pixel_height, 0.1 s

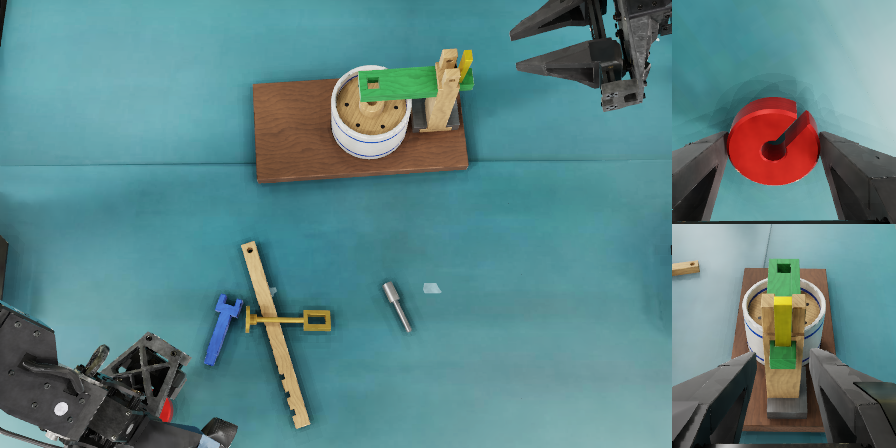R 189 660 367, -94 34 -8, -9 0 100, 25. L -198 813 21, 4 100 -1, -51 1 -86, 48. Camera 837, 0 96 27, 100 0 0

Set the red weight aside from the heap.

R525048177500500500501 L143410017501501503457
